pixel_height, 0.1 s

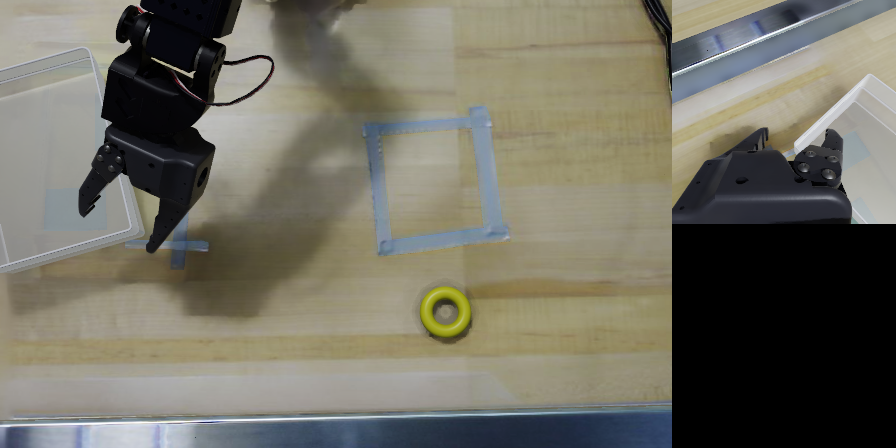R -153 625 113, -28 73 -62, -90 3 44, 47. Camera 702, -1 98 18, 100 1 0

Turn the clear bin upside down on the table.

R115238077499502501499
